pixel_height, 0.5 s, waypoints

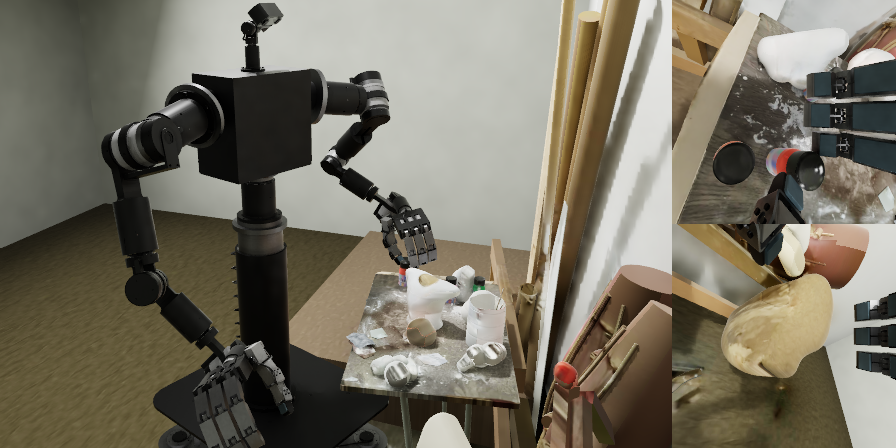R -133 800 1031, 58 77 -28, 52 -8 85, 114, tips -112 -40 144, -161 -173 131, -137 -196 130, -110 -215 123. L 231 806 1831, 14 99 5, 69 -6 -73, 29, tips -112 65 131, -106 109 130, -74 118 126, -52 137 120. Base. Head 28 52. Camera 895, 0 34 94, 100 0 0

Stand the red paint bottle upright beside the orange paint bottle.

R270422095t500500500i500500500m500500500r500500500 L407265088500500500499t500499501i500500501m500500500r500500500 B500500500 E500500
